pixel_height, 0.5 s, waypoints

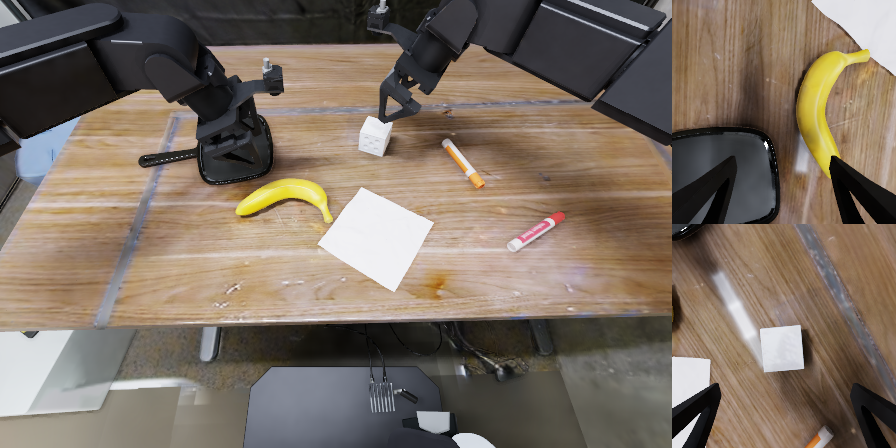R 105 342 448, -34 93 17, 47 1 88, 99. L -134 363 357, 36 93 6, 14 1 -99, 71. Base. Camera 463, 0 87 50, 100 0 0

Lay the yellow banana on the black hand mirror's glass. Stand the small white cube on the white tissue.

R383103105500493500500 L275158092499505499502 B500500500
